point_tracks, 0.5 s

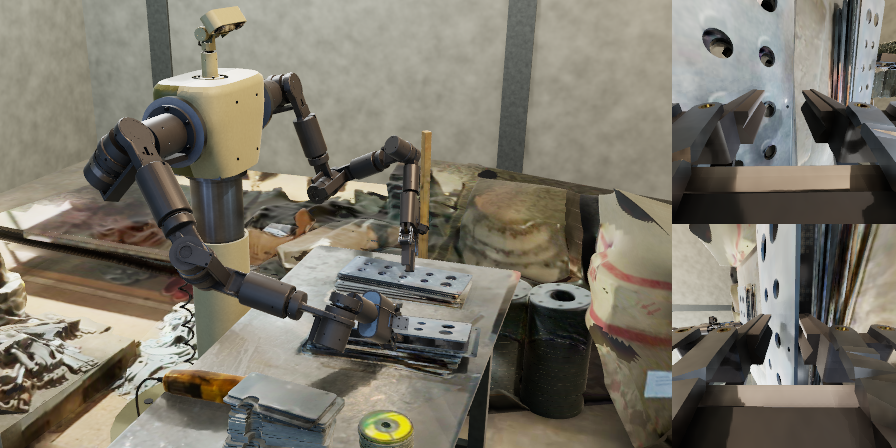R 141 238 1714, 37 28 89, -15 96 -24, 27. L 200 111 2106, -7 92 -39, -30 -40 -87, 38. Camera 900, 0 -94 -34
0: (381.8, 320.5, 1.607)
1: (399.9, 319.1, 1.719)
2: (397.3, 339.7, 1.708)
10: (409.4, 224.5, 2.153)
11: (405.7, 260.5, 2.081)
12: (410.3, 267.8, 2.131)

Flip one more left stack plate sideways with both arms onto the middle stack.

0: (378.9, 330.7, 1.586)
1: (397.5, 328.2, 1.698)
2: (394.8, 349.6, 1.687)
10: (409.7, 227.5, 2.158)
11: (406.0, 263.4, 2.085)
12: (410.7, 270.8, 2.137)
